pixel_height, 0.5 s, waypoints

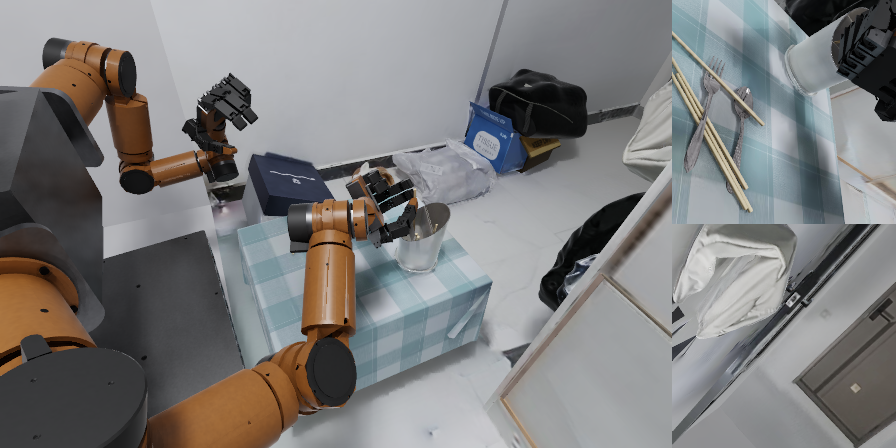R 202 593 714, 97 -21 15, 15 0 -99, 8, tips -95 -84 138, -83 -94 136, -53 -102 134, -37 -90 43, -19 -109 35. L -245 488 812, 60 50 -62, 64 -77 1, 84, tips -95 67 155, -127 154 152, -103 174 151, -37 90 43, -19 109 35. Camera 794, 0 70 72, 100 0 0

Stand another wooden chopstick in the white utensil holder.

R415196201500500500516t500504504i494490509m489482510r500500501l500500500 L239139306500500500499t501501499i500500500m499501500r500500500l500500500
